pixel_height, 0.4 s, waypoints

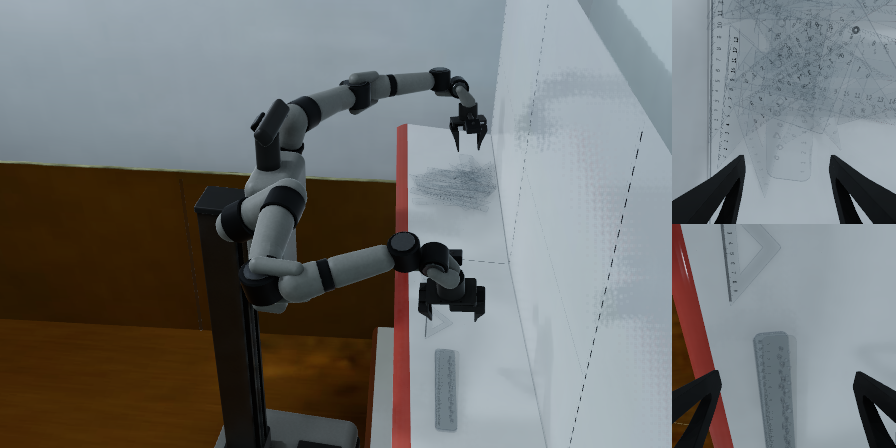R 250 1052 1191, 16 96 22, 98 -12 -17, 89. L 405 1080 1997, 8 98 -19, -100 7 -2, 59. Base. Camera 1170, 0 56 83, 100 0 0

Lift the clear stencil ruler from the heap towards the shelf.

R453316118 L469146086500500500501 B500500500
